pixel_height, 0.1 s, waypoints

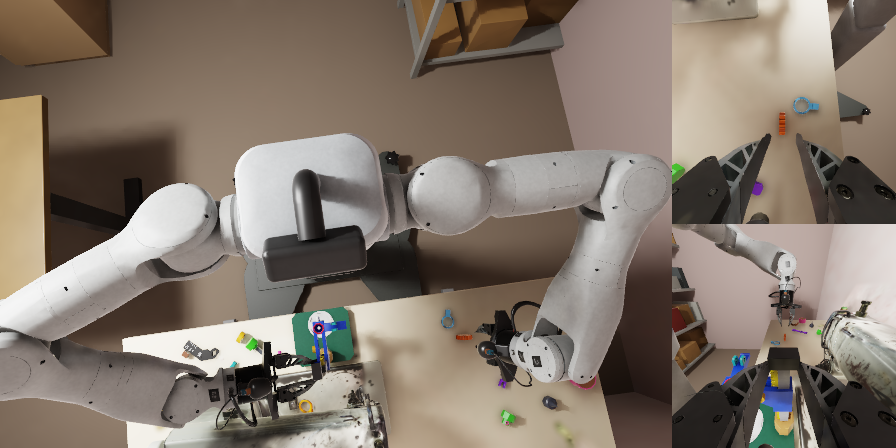R -43 854 -178, 96 26 14, 15 -2 -99, 33. L 345 968 -132, -22 98 -2, -5 1 100, 37. Camera 1047, 0 99 16, 100 0 0

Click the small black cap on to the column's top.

R318370193500499500467 L479341079500500501501
